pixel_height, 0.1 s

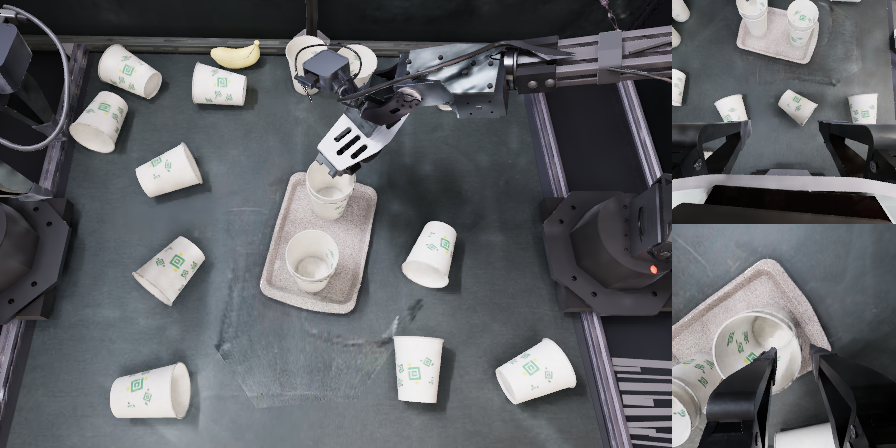R 40 606 361, -28 96 10, 67 12 73, 24. L -277 433 252, 48 88 1, 4 -1 -100, 63. Camera 711, 4 92 40, 100 -5 0

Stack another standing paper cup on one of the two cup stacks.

R344156122501501502501 L048162279500500500500
